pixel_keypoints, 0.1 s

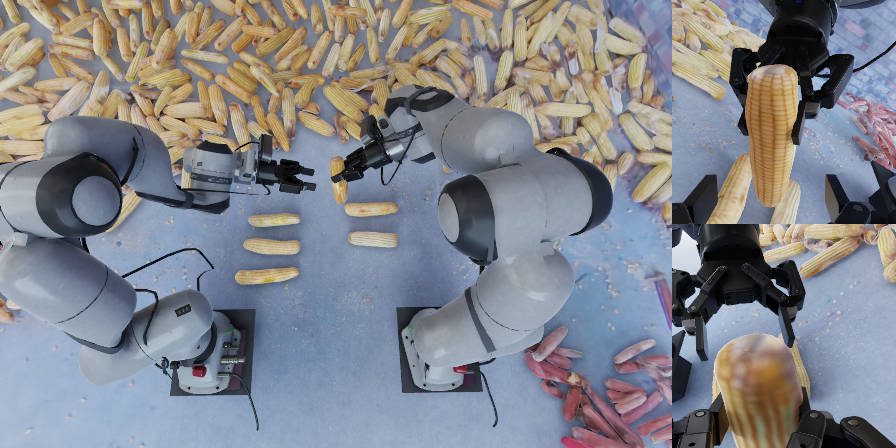R 2 -149 1010, -83 33 45, 14 -65 75, 47. L -66 -132 1008, 96 12 26, 13 64 -76, 78. Camera 1165, 0 -32 -95

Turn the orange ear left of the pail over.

R535392493497420500498413471 L443422504484447500481417505
